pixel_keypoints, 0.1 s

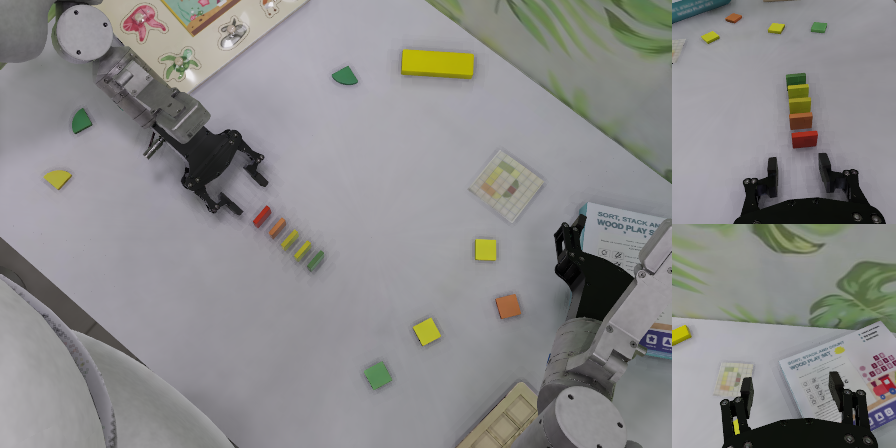R 273 24 827, 38 -58 72, 87 48 -8, 71. L -112 -41 1016, 66 65 37, -64 75 -17, 39. Camera 1004, 0 -22 -98

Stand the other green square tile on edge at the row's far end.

L341341494394472499429414500
